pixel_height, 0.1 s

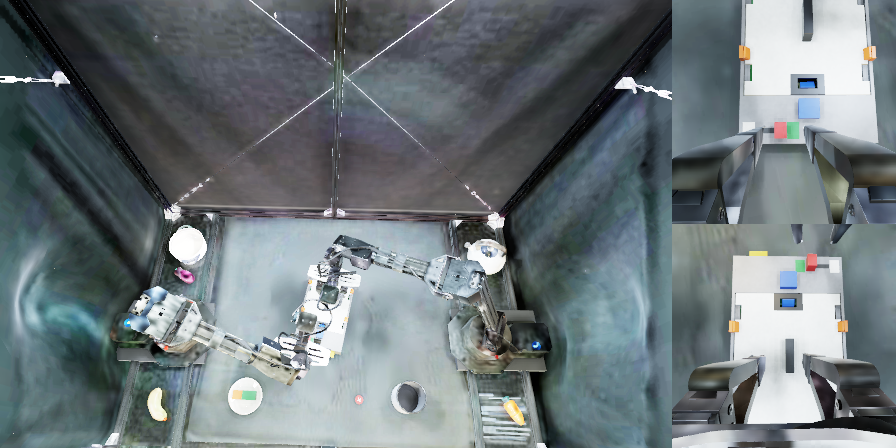R 5 1139 323, -12 91 -40, -97 -3 22, 35. L -58 1140 201, 13 85 52, 97 -2 -22, 29. Camera 1251, 2 89 45, 100 -2 0

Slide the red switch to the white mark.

R330298109500500500499 L308339111500500500499
